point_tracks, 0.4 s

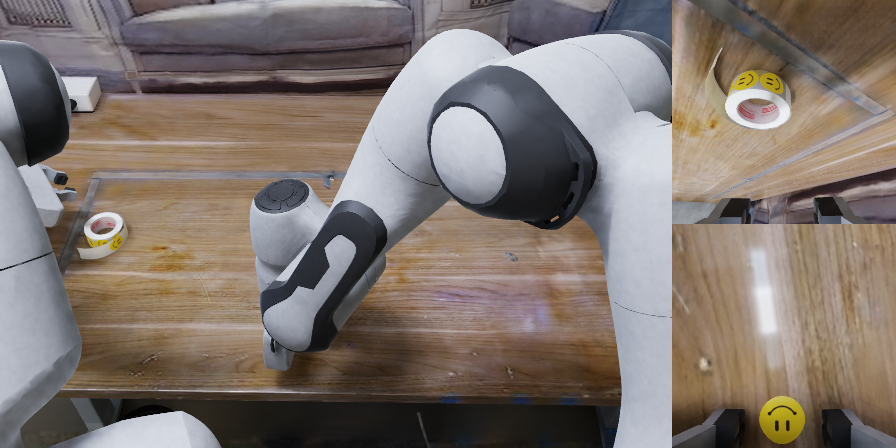R -64 161 1004, 1 70 72, 18 -71 68, 43. L -445 -62 1070, 67 9 74, -57 -59 58, 34. Camera 846, 0 -69 -72
0: (289.5, 279.1, 0.918)
1: (289.7, 345.9, 0.983)
2: (298.7, 312.5, 1.026)
10: (-13.5, 175.7, 0.981)
11: (59.0, 177.1, 1.086)
12: (69.8, 195.4, 1.055)

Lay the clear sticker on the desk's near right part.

0: (289.3, 279.6, 0.919)
1: (289.7, 345.0, 0.985)
2: (298.1, 314.0, 1.025)
10: (-13.4, 176.0, 0.981)
11: (59.1, 177.2, 1.086)
12: (69.9, 195.4, 1.055)
